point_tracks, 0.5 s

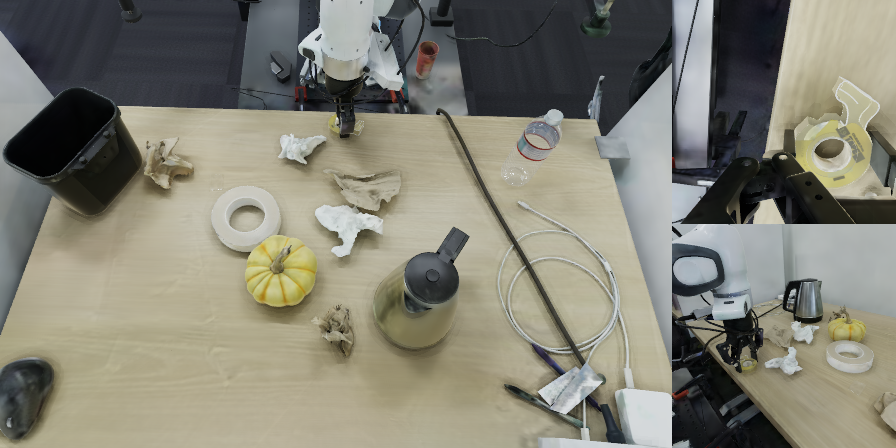R 15 -222 953, 0 45 89, 14 88 -44, 54. Camera 766, 1 -45 -89
0: (343.7, 83.6, 0.846)
1: (340.2, 110.7, 0.970)
2: (345.2, 137.0, 0.937)

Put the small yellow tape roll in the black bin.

0: (343.0, 79.9, 0.835)
1: (340.8, 114.7, 0.950)
2: (343.2, 126.9, 0.935)
